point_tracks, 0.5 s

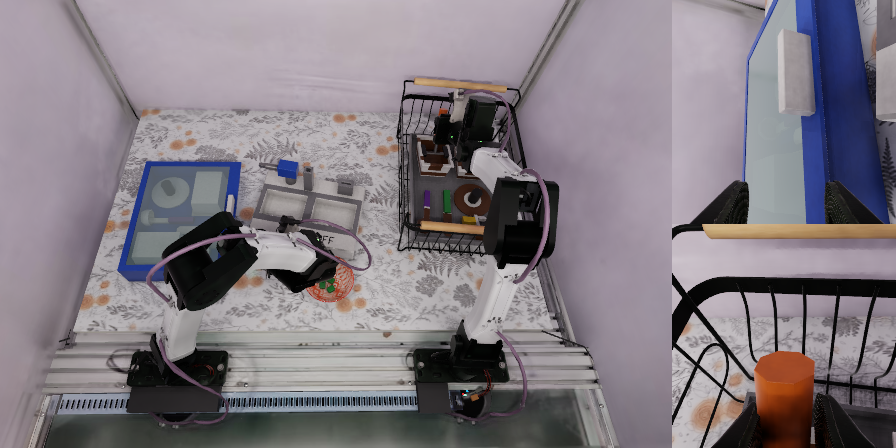R 274 -265 1045, -18 -50 85, 98 -2 20, 21. L -202 30 923, -69 -45 56, 35 48 81, 35. Camera 937, 4 -50 -87
0: (462.7, 136.4, 0.943)
1: (434.6, 121.5, 1.041)
2: (449.2, 121.9, 1.049)
10: (280.0, 263.6, 0.855)
11: (254.0, 242.3, 0.945)
12: (241.3, 231.5, 0.900)

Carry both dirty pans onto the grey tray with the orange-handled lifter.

0: (460.4, 132.2, 0.972)
1: (434.9, 126.9, 1.081)
2: (445.4, 127.8, 1.087)
10: (278.8, 262.7, 0.852)
11: (252.4, 240.2, 0.940)
12: (240.4, 229.6, 0.896)
